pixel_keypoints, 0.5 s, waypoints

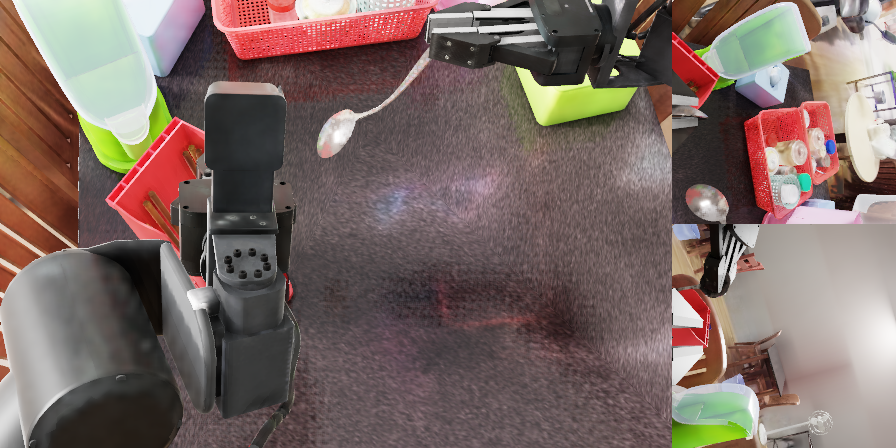R 94 -161 638, -100 5 -4, -6 -78 62, 14. L -87 -50 613, -16 -54 83, 98 0 19, 9. Camera 888, 0 -40 -92

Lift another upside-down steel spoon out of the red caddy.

R745211497610229505607207491 L403511512408395509384394512
